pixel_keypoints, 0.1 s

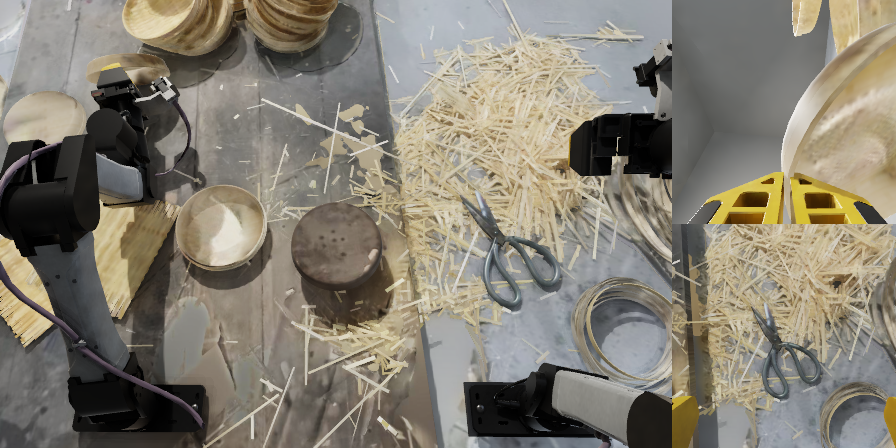R 347 -88 554, 1 -10 100, 100 -1 -1, 94. L -404 -284 854, -26 -93 25, -1 26 97, 1. Camera 801, -2 -40 -92

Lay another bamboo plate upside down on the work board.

R860379500740391500835390500 L292356500288279508278262491
